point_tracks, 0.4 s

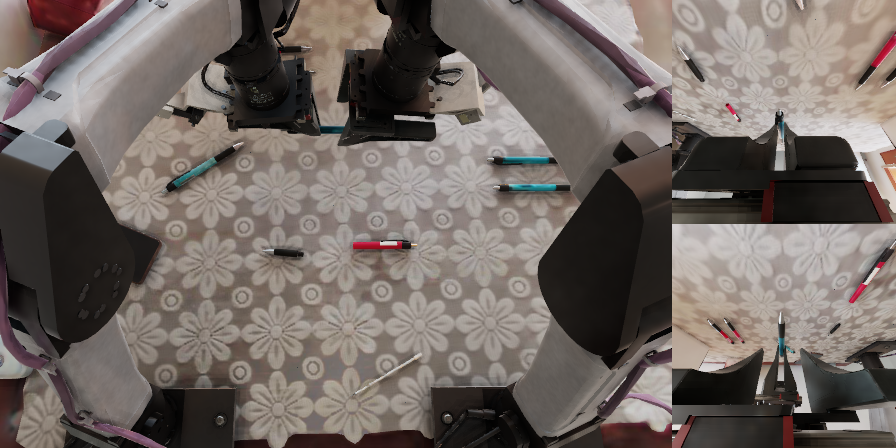R 17 -134 550, -16 26 95, 2 96 -26, 59. L -35 -128 572, 11 30 95, -1 -95 30, 9. Camera 609, 0 -28 -96
0: (372.2, 59.5, 0.436)
1: (348.6, 91.2, 0.560)
2: (350.4, 146.9, 0.539)
10: (290.5, 69.8, 0.458)
11: (309.3, 117.8, 0.576)
12: (309.2, 137.0, 0.567)

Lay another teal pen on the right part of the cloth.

0: (371.2, 65.3, 0.454)
1: (352.9, 97.3, 0.580)
2: (353.7, 151.3, 0.556)
10: (290.7, 64.9, 0.450)
11: (310.8, 116.8, 0.567)
12: (310.7, 130.4, 0.561)
